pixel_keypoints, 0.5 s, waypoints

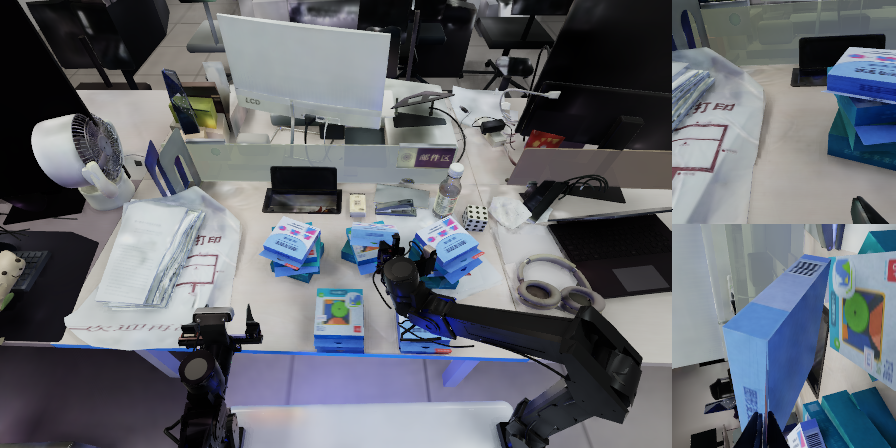R 111 50 818, -16 -57 81, -2 82 57, 2. L -243 192 773, -6 -67 74, 100 0 7, 88. Camera 858, -2 -63 -77

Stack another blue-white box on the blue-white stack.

R623687365596613386595621382 L382704500
